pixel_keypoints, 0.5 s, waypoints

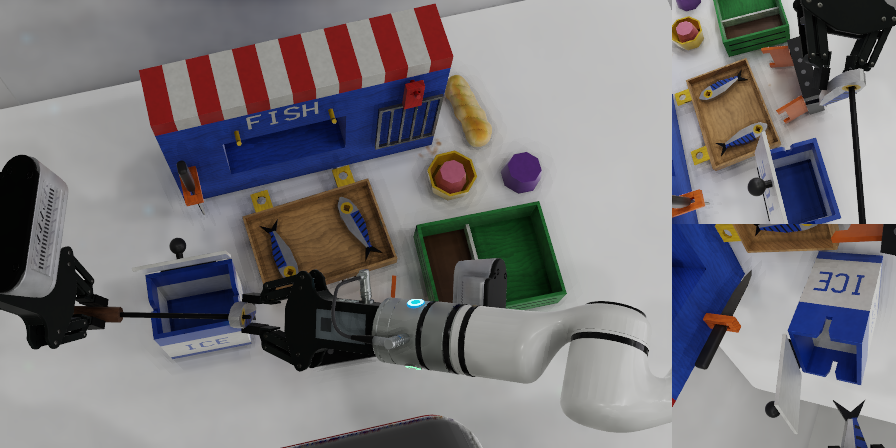R -74 85 834, -85 -5 52, -3 100 4, 22. L -226 81 821, 38 31 87, -5 95 -32, 14. Camera 1032, 0 -33 -95

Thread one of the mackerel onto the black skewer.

R517653502408609502408656502 L167580500256646503259616497
